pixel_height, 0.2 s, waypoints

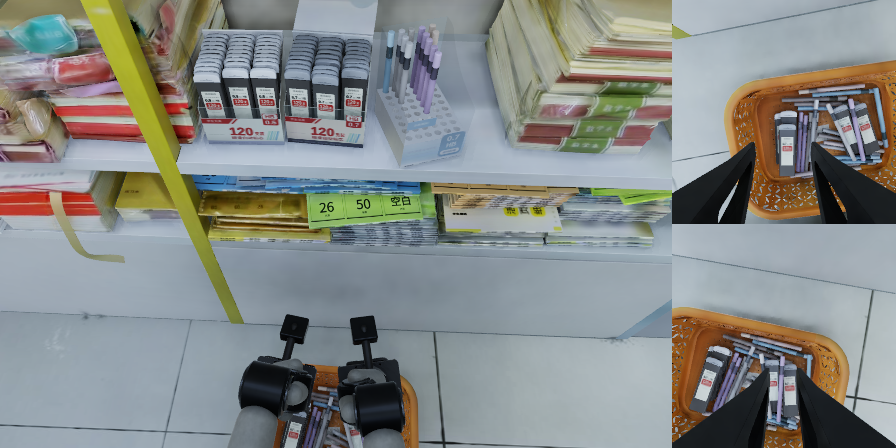R 53 859 247, -4 89 44, 99 -1 13, 21. L -82 867 239, 7 95 31, 98 0 -21, 45. Base. Camera 1078, 0 83 56, 100 0 0

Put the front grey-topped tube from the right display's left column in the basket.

done
